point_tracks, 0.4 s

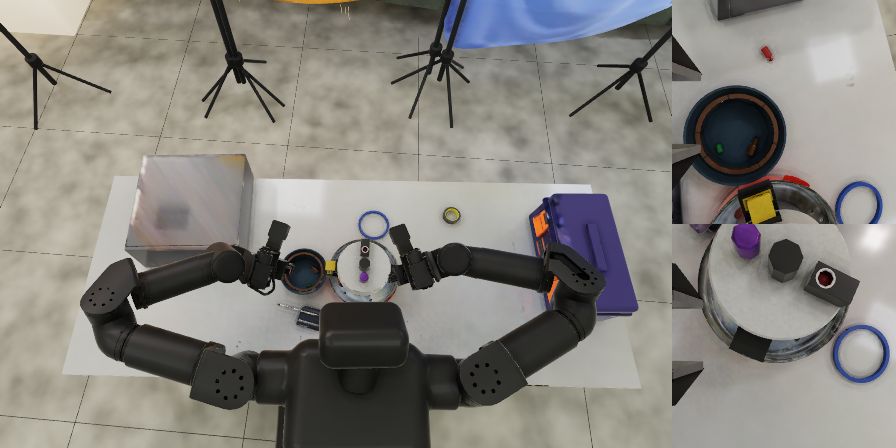R 196 151 1197, -6 20 98, 94 -32 12, 41. L -166 124 1205, 12 6 99, 94 31 -13, 49. Camera 1404, 0 -38 -92
0: (411.2, 271.3, 1.080)
1: (392.1, 277.9, 1.194)
2: (410.7, 271.1, 1.201)
10: (269.9, 266.8, 1.086)
11: (291.7, 268.7, 1.201)
12: (270.7, 261.4, 1.210)

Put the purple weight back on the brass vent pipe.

done
